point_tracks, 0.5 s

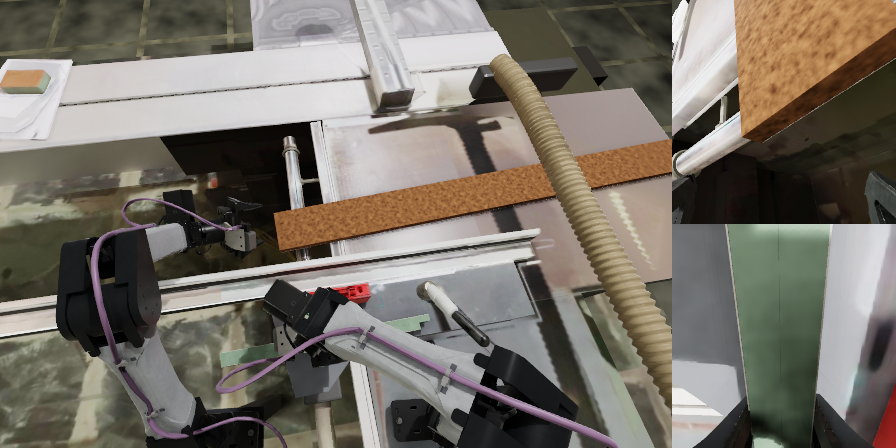R -17 236 657, 1 44 90, -18 -88 43, 27. L -198 0 816, 79 -16 60, -2 96 28, 89. Camera 760, 3 -42 -91
0: (325.4, 331.6, 0.550)
1: (329.4, 351.9, 0.647)
2: (325.6, 328.2, 0.667)
10: (209.1, 232.2, 0.744)
11: (258.5, 244.4, 0.832)
12: (256.5, 203.0, 0.801)

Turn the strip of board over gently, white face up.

0: (325.4, 331.6, 0.549)
1: (326.9, 343.9, 0.654)
2: (325.4, 333.7, 0.662)
10: (210.1, 231.5, 0.777)
11: (263.4, 235.1, 0.844)
12: (255.3, 200.9, 0.775)
